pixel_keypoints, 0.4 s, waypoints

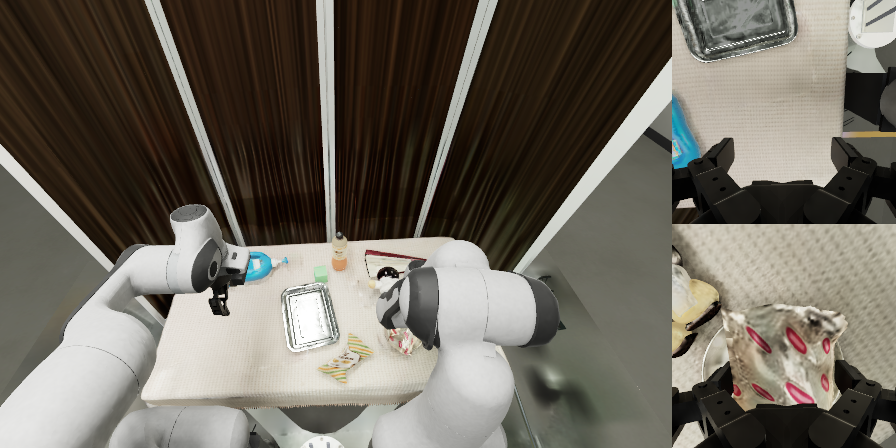R 256 362 1075, 6 74 67, 79 38 -48, 85. L -297 208 854, 1 71 71, 1 71 -71, 85. Camera 1058, 0 -70 -72

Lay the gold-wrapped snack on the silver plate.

R577616475560633478587657477
